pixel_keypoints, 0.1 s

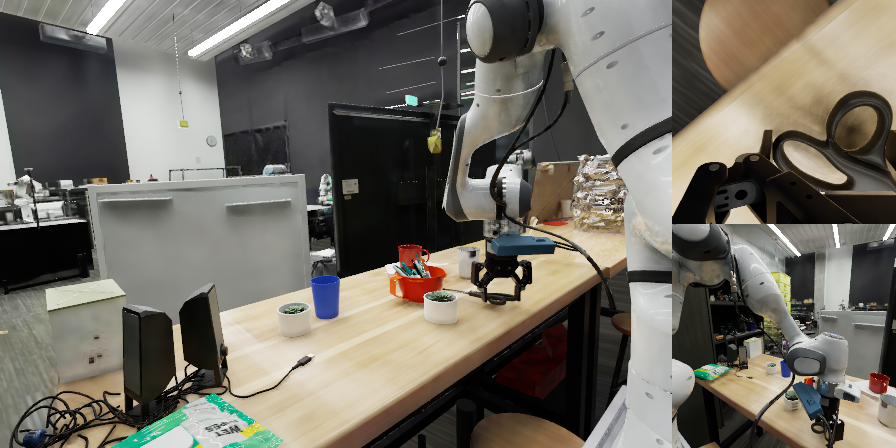R 427 198 874, 4 100 9, -100 3 3, 82. Camera 351, -5 -99 -13

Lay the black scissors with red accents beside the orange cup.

R665548501677614507652616507
